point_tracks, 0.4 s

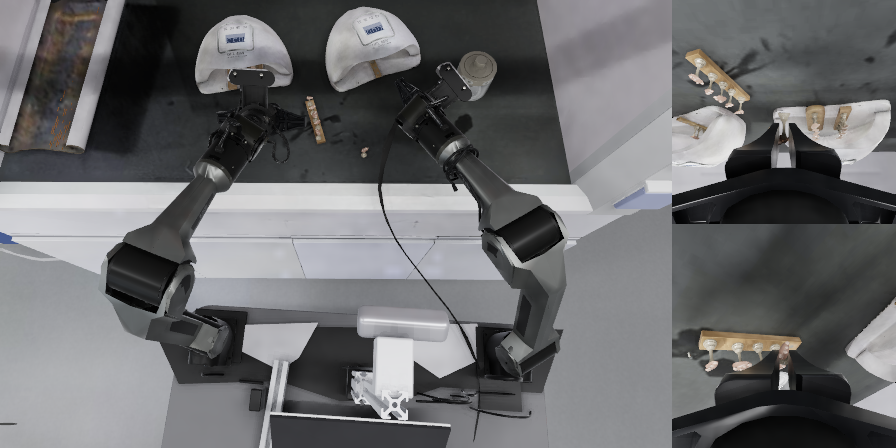R 190 -238 911, 24 -28 93, -64 -76 -6, 7. L -134 -224 867, 5 -41 91, -100 -6 3, 9. Camera 852, 0 -31 -95
0: (423.1, 113.9, 0.799)
1: (430.1, 116.4, 0.912)
2: (422.1, 106.5, 0.910)
10: (256.4, 124.4, 0.758)
11: (262.3, 112.4, 0.868)
12: (276.5, 113.1, 0.867)

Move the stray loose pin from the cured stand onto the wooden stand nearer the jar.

0: (438.9, 109.5, 0.784)
1: (428.6, 125.3, 0.904)
2: (426.3, 115.0, 0.903)
10: (256.4, 124.4, 0.758)
11: (262.6, 112.4, 0.868)
12: (276.2, 113.1, 0.867)
